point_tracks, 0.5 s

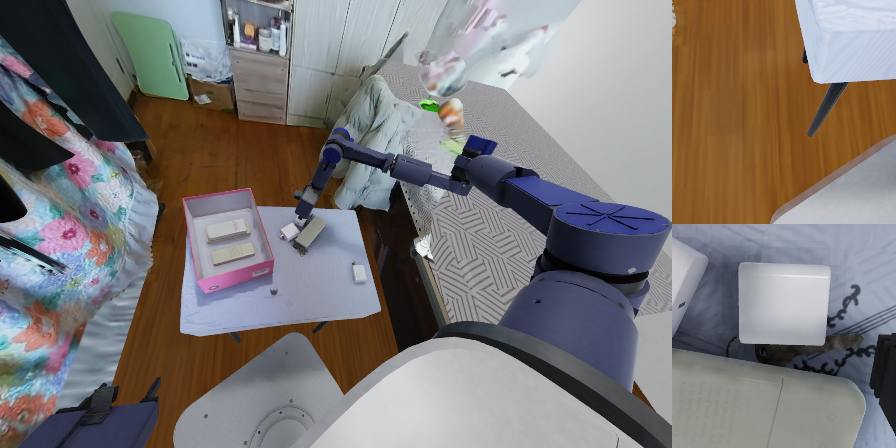R -114 -48 826, -37 48 79, 32 -73 60, 57. L -400 319 443, -25 -12 96, 96 5 26, 82. Base. Head -40 62. Camera 746, 25 -54 -80
0: (314.3, 191.0, 0.731)
1: (300.0, 218.4, 0.803)
2: (308.6, 203.5, 0.849)
10: (77.7, 456.3, 0.327)
11: (159.9, 385.1, 0.456)
12: (96.6, 392.4, 0.429)
base: (0.000, 0.000, 0.000)
head: (-0.699, 1.081)

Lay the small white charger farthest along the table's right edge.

0: (313.0, 194.4, 0.750)
1: (299.0, 220.9, 0.822)
2: (307.7, 206.1, 0.869)
10: (77.5, 456.5, 0.327)
11: (159.7, 385.1, 0.456)
12: (96.4, 392.4, 0.429)
